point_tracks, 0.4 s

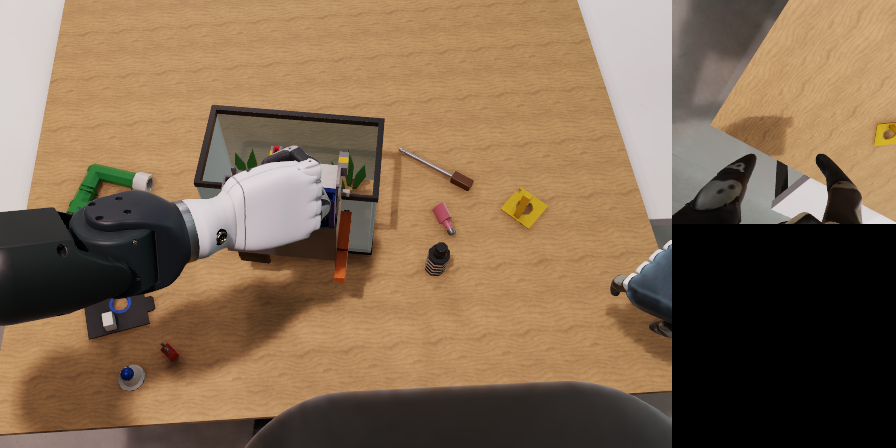R 349 100 727, 16 32 93, -64 -68 34, 46, tips 11 88 175, 12 148 182, -3 97 122, -22 100 124, -41 101 123. L -40 -42 681, 11 -43 89, 99 11 -7, 25, tips -10 97 175, -10 141 186, 4 98 123, 23 100 124, 41 103 123. Camera 886, 0 -45 -89
0: (670.9, 286.7, 0.615)
1: (659.3, 330.8, 0.716)
2: (613.4, 289.5, 0.739)
3: (0.011, 0.088, 0.175)
4: (0.012, 0.148, 0.182)
5: (-0.003, 0.097, 0.122)
6: (-0.022, 0.100, 0.124)
7: (-0.041, 0.101, 0.123)
10: (278.2, 235.0, 0.573)
11: (319.8, 187.7, 0.679)
12: (279.3, 183.3, 0.682)
13: (-0.010, 0.097, 0.175)
14: (-0.010, 0.141, 0.186)
15: (0.004, 0.098, 0.123)
16: (0.023, 0.100, 0.124)
17: (0.041, 0.103, 0.123)

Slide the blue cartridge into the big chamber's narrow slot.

0: (670.7, 286.6, 0.615)
1: (660.8, 332.3, 0.715)
2: (611.9, 288.3, 0.740)
10: (281.5, 239.1, 0.580)
11: (317.7, 190.7, 0.686)
12: (282.7, 187.6, 0.689)
14: (-0.010, 0.140, 0.186)
